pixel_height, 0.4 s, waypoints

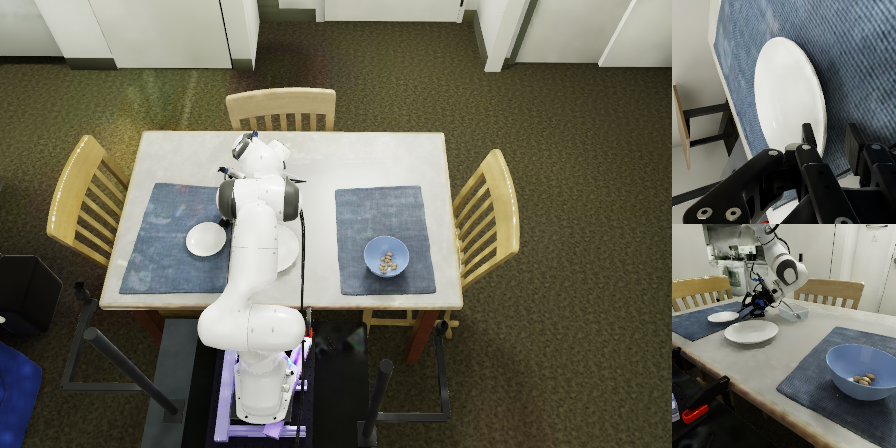R -380 1535 987, -60 51 -61, 38 86 34, 26. Camera 1563, 1 84 54, 100 -1 0

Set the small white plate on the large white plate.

R225225014502499501501
